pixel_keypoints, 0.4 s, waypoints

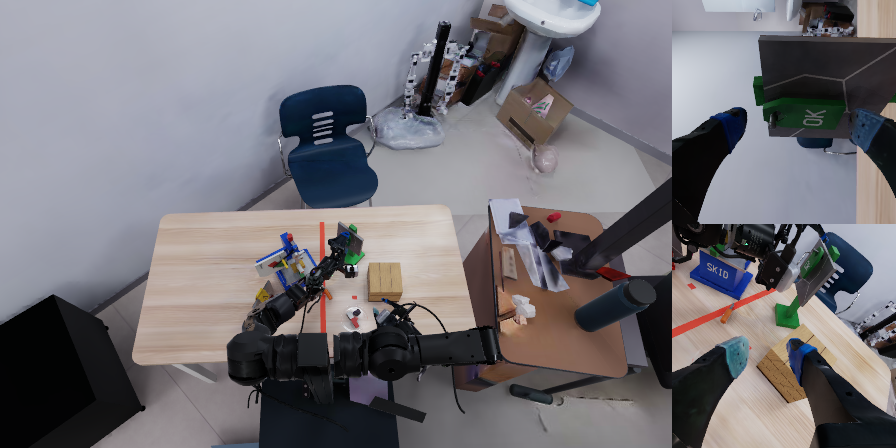R 131 244 1174, -50 -52 69, 68 -73 -6, 30. L 36 57 1320, 52 -70 49, -4 56 83, 82. Camera 1368, 0 -50 -87

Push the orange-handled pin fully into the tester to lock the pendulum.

R549656541522627543535609546 L483579477501551482502526474
